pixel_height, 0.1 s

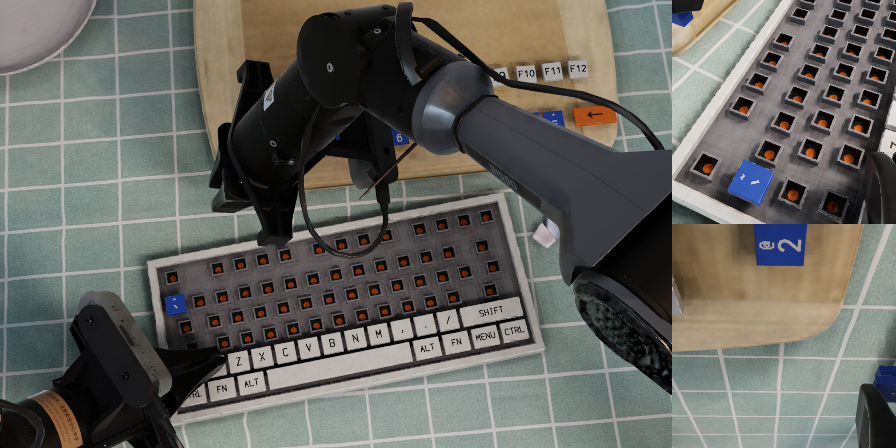R -106 808 308, -49 87 -9, 13 -3 -99, 14. L -124 841 176, 67 57 47, 57 1 -82, 0. Camera 872, -2 94 33, 100 3 0

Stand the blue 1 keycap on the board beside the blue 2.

R263135058500503499486 L202371024497501504500
